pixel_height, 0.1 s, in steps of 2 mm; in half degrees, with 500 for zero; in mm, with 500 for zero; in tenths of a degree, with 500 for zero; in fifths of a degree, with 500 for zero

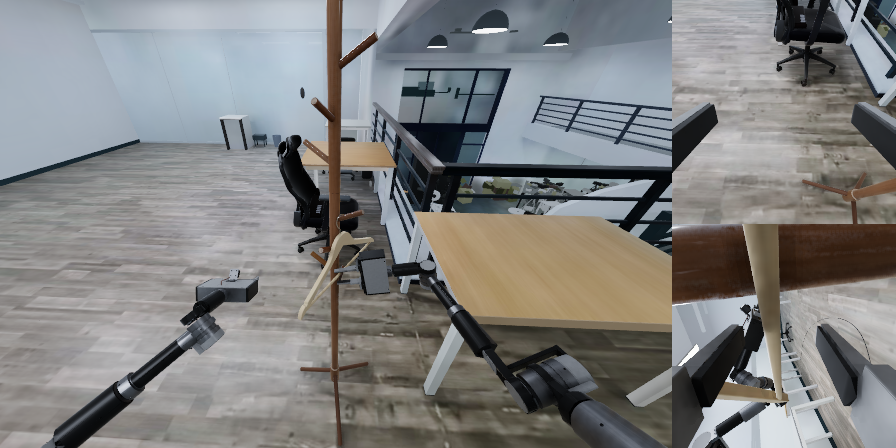R 14 578 563, -98 21 6, 20 97 -11, 43. L -326 611 585, 1 50 87, 100 1 -2, 81. Base. Head 0 32. Camera 1519, 0 54 84, 100 0 0

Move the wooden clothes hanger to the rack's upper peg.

R338276472501499500457 L245279454500500500501 E500500
